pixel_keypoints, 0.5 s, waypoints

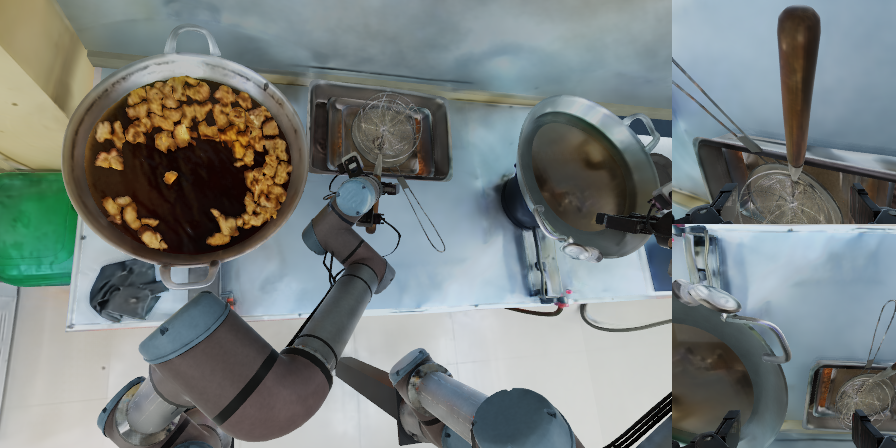R 617 -15 818, -23 -20 95, -97 0 -23, 87. L 107 -110 1048, 23 -19 96, -97 -6 22, 87. Camera 1183, 23 -23 -95

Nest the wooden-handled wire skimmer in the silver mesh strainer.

R834507500793490499757490501 L537451430523443439563446438
